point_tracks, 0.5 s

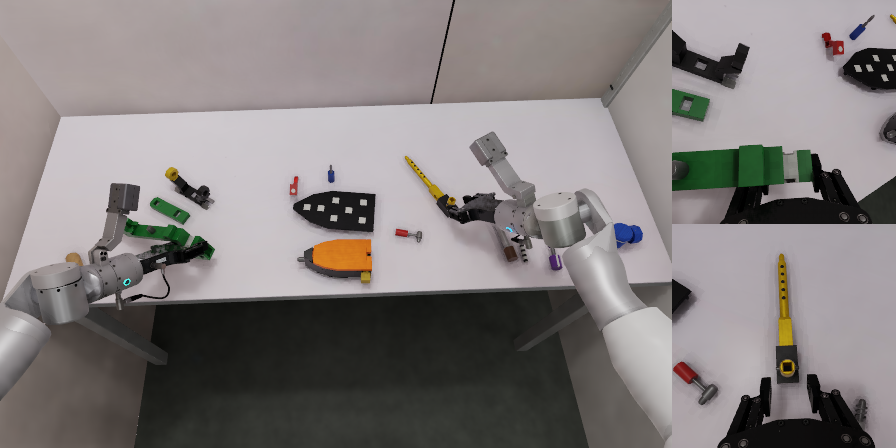R 254 -40 935, -33 -15 93, 86 -46 24, 34. L -275 41 883, 48 -23 85, 87 6 -48, 38. Camera 867, -1 -47 -88
0: (499.2, 211.7, 0.823)
1: (449.6, 210.6, 0.929)
2: (470.4, 198.7, 0.941)
10: (141.8, 263.9, 0.782)
11: (204.8, 246.3, 0.870)
12: (183.3, 243.9, 0.897)

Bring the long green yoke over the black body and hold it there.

0: (499.2, 211.7, 0.823)
1: (449.6, 210.5, 0.929)
2: (470.4, 198.7, 0.941)
10: (180.6, 262.2, 0.790)
11: (220.3, 233.9, 0.893)
12: (211.7, 234.9, 0.899)
